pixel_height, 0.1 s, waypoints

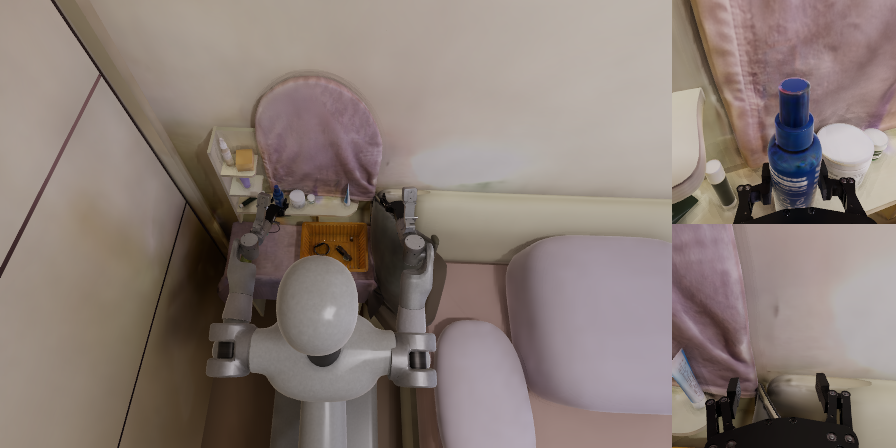R 225 1081 695, -9 29 95, 99 -1 10, 71. L -208 1225 763, 28 27 92, 96 -1 -29, 41. Camera 1381, 1 88 47, 100 -1 0

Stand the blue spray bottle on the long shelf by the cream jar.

L279201155500500500513
